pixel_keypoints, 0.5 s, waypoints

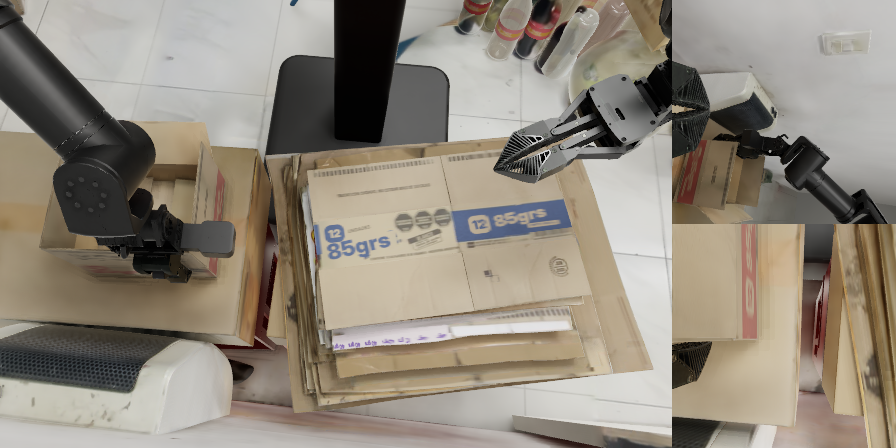R -270 80 883, 1 32 95, -2 95 -32, 2. L 201 -69 593, -91 40 12, -36 -89 30, 0. Camera 944, 0 -33 -95

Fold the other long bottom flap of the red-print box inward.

R332542512354561510353574512 L761351498
